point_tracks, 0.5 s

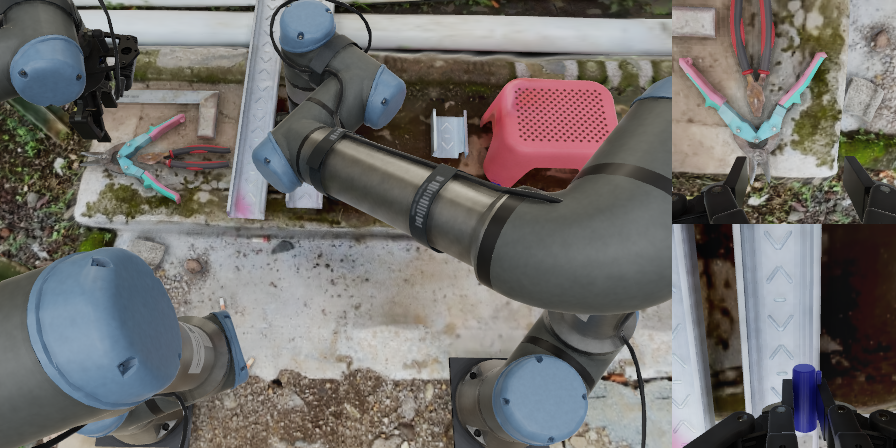R -41 -147 975, 0 38 92, 100 5 -2, 17. L -389 -174 883, -5 42 91, 3 91 -42, 66. Camera 973, -1 -36 -93
0: (311.9, 108.1, 0.864)
1: (304.5, 145.2, 0.975)
2: (324.4, 146.2, 0.975)
10: (79.3, 73.4, 0.775)
11: (103.3, 142.8, 0.865)
12: (111.0, 101.2, 0.901)

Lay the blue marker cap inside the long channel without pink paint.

0: (298.7, 132.2, 0.835)
1: (297.4, 167.9, 0.946)
2: (308.3, 168.4, 0.945)
10: (79.3, 73.3, 0.774)
11: (103.2, 143.0, 0.865)
12: (111.0, 101.1, 0.901)
